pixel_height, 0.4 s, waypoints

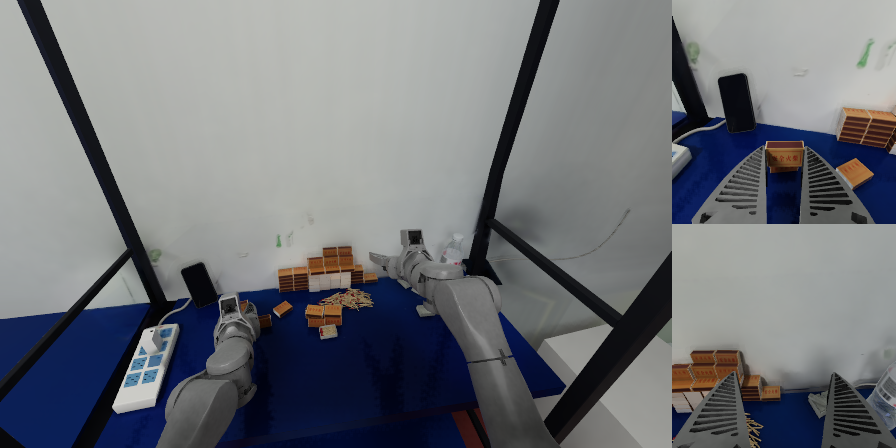R 174 491 677, -7 44 90, 100 0 8, 119. L -275 602 559, -30 45 84, 94 -2 34, 48. Base. Camera 685, 0 49 87, 100 -1 0

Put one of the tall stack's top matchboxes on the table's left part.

R392255193500501500500 L230319075499498502498 B499500500
